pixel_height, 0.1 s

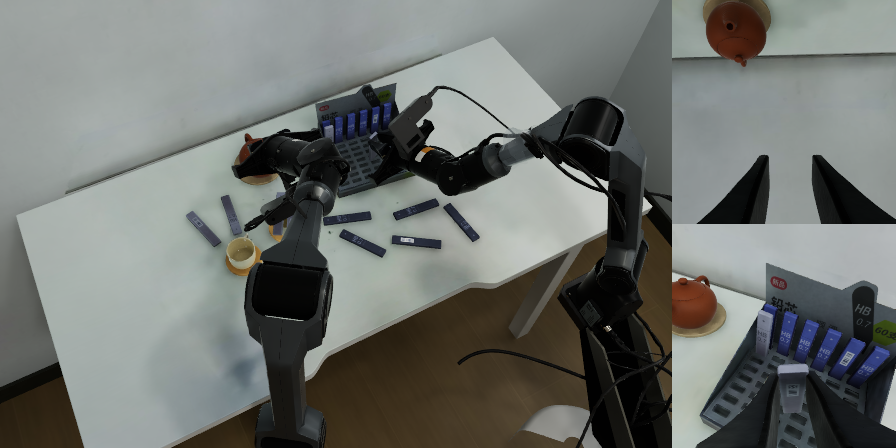R 86 986 827, -59 42 69, 69 -18 70, 17. L -130 883 725, -51 58 63, -81 -9 -58, 26. Camera 1123, 0 84 54, 100 0 0

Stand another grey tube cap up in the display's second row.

R372132156500518522485 L261148240500500500499
